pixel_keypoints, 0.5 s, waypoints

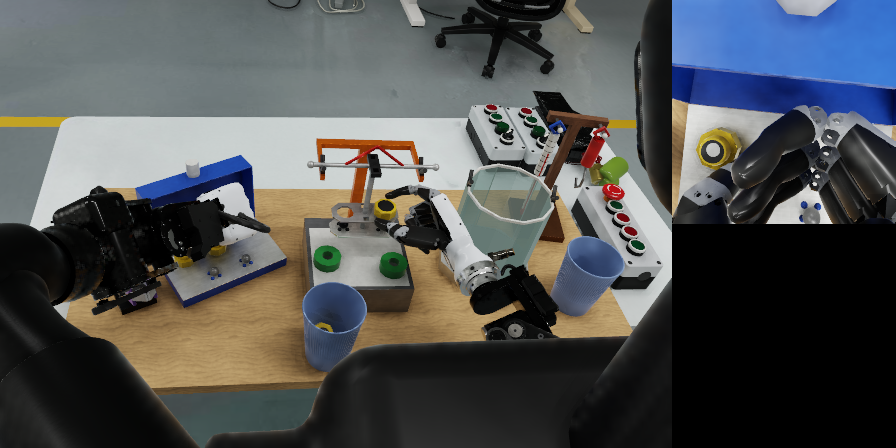R 68 -21 859, -90 -43 2, 34 -70 63, 44, tips -47 121 180, -50 186 196, -54 128 145, -73 134 134, -93 140 125. L -182 31 932, -32 49 81, 76 -38 53, 28, tips 34 107 190, 37 172 201, 41 122 149, 63 127 142, 84 130 134. Camera 742, 10 -71 -70

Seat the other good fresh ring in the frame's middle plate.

R639536491553512487568456492t500499500i500501500 L392443470392512464380521481m500500500
